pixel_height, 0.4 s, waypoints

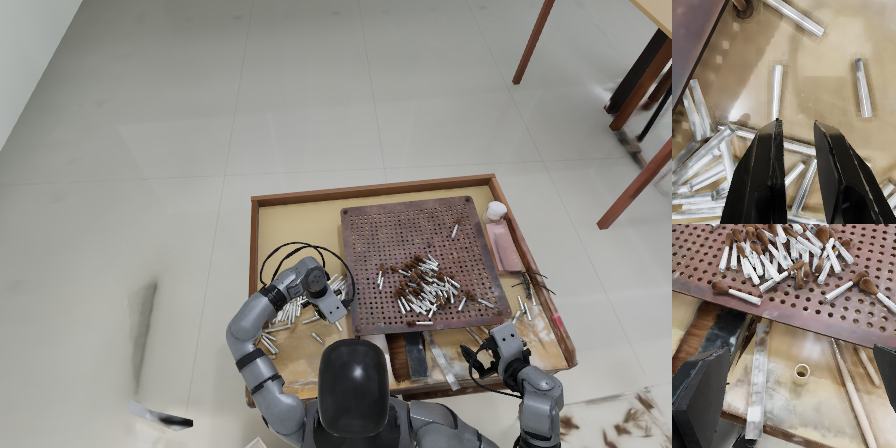R 299 851 277, -33 60 73, 92 1 40, 80. L -38 962 381, 22 94 -25, -82 4 -58, 17. Camera 1011, -2 82 57, 100 2 0

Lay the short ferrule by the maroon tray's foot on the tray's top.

L332315049510501500499
